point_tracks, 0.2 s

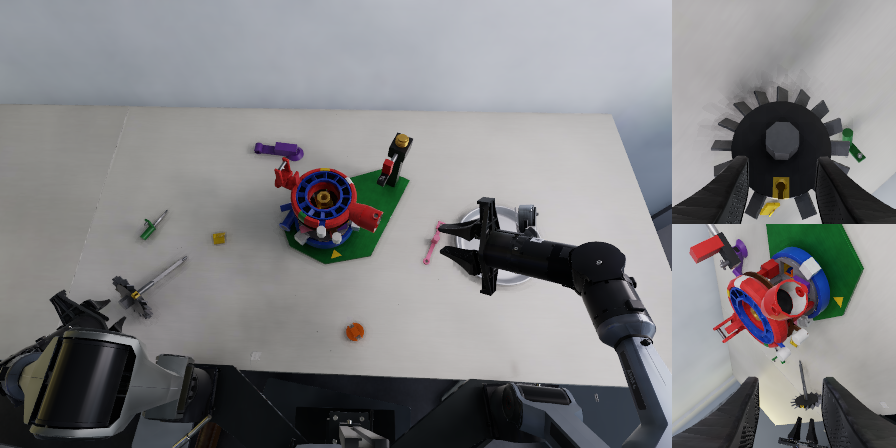R 193 27 678, -69 -16 71, 16 92 36, 35. L -439 176 767, -2 -16 99, -61 -78 -14, 37. Camera 871, 0 -42 -91
0: (519.6, 254.3, 0.594)
1: (447.6, 224.9, 0.668)
2: (449.3, 253.9, 0.688)
10: (71.0, 342.8, 0.648)
11: (100.2, 303.3, 0.762)
12: (120.6, 325.2, 0.771)

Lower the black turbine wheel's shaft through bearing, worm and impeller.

0: (519.6, 254.4, 0.594)
1: (447.5, 224.9, 0.668)
2: (449.3, 254.1, 0.688)
10: (76.3, 336.9, 0.664)
11: (101.6, 299.3, 0.778)
12: (121.8, 321.0, 0.787)
